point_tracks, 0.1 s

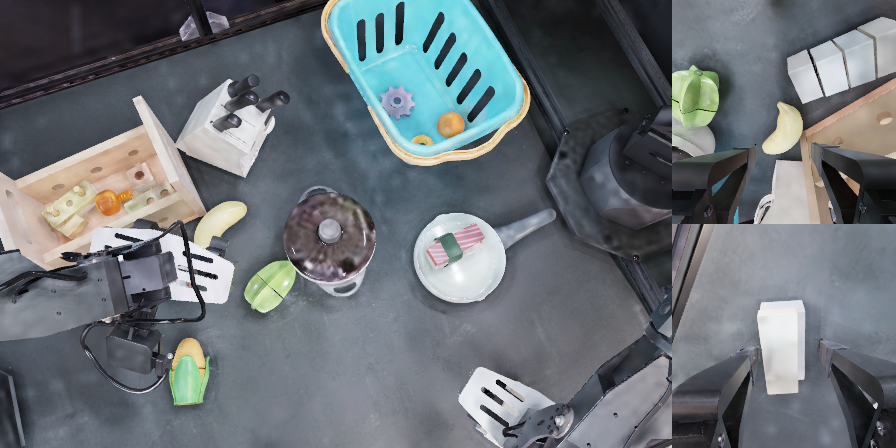R 201 227 634, -1 28 96, -80 -58 15, 44. L -168 23 646, 8 -10 99, -97 -25 5, 50. Camera 704, 1 -27 -96
0: (544.3, 423.6, 0.519)
1: (528.2, 432.1, 0.629)
2: (482.4, 398.2, 0.639)
10: (156.2, 258.6, 0.527)
11: (169.6, 235.3, 0.648)
12: (224.9, 250.0, 0.644)

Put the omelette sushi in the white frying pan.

0: (547.8, 424.4, 0.519)
1: (515.1, 421.0, 0.632)
2: (500.7, 410.5, 0.635)
10: (141.7, 272.0, 0.536)
11: (159.2, 242.0, 0.656)
12: (213.0, 259.5, 0.653)
